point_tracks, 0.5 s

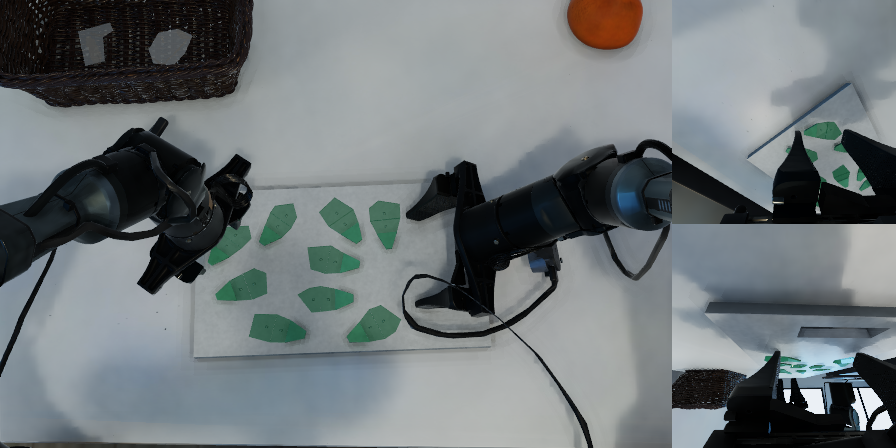R 97 35 857, -62 30 72, 5 94 -34, 95. L -135 20 853, 6 27 96, 57 -80 19, 55. Camera 851, -3 -32 -95
0: (511.1, 223.6, 0.770)
1: (419.9, 206.8, 0.876)
2: (429.6, 307.8, 0.837)
10: (184.1, 209.8, 0.738)
11: (231.9, 214.7, 0.860)
12: (190.3, 269.9, 0.846)

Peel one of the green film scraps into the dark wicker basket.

0: (515.4, 235.9, 0.786)
1: (432.0, 222.2, 0.899)
2: (440.8, 319.7, 0.856)
10: (189.6, 220.6, 0.756)
11: (235.3, 225.2, 0.878)
12: (194.8, 278.1, 0.864)
